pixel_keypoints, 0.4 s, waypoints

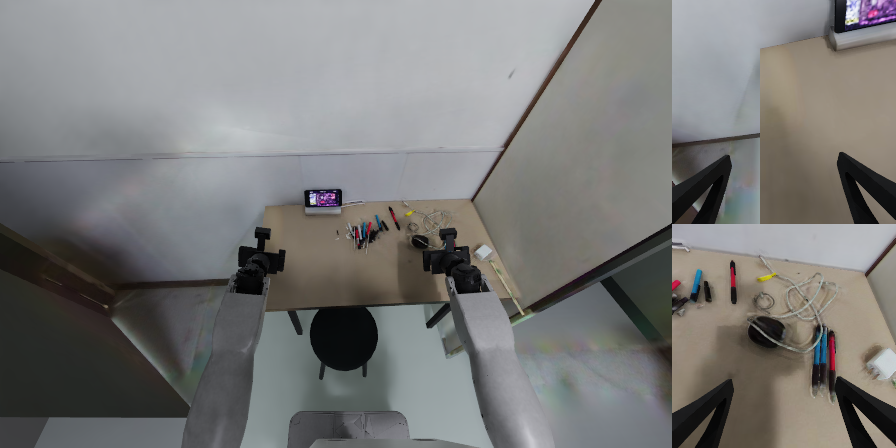R 342 93 842, 8 -24 97, 99 -11 -11, 89. L -229 90 835, -8 -25 96, 98 13 12, 89. Base. Head 0 53. Camera 841, 1 -60 -80

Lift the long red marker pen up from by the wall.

R609551525581536521611531526 L422564500447544500413538500 B500500500
